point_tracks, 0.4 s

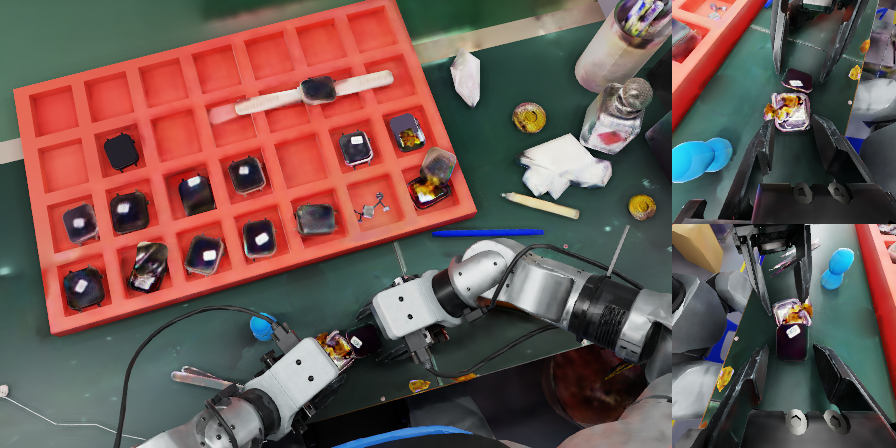R 44 131 692, -69 51 52, -41 -86 29, 46. L -13 162 687, 58 -23 78, 63 74 -24, 38. Camera 716, 0 -30 -96
0: (456.0, 290.3, 0.630)
1: (386.2, 363.4, 0.683)
2: (361.5, 310.9, 0.702)
10: (253.2, 415.8, 0.593)
11: (340.4, 385.4, 0.681)
12: (309.2, 345.2, 0.694)

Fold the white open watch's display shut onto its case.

0: (455.0, 290.9, 0.634)
1: (382.8, 357.7, 0.688)
2: (363.6, 316.7, 0.703)
10: (253.2, 415.8, 0.593)
11: (337.7, 381.8, 0.682)
12: (311.8, 348.6, 0.693)
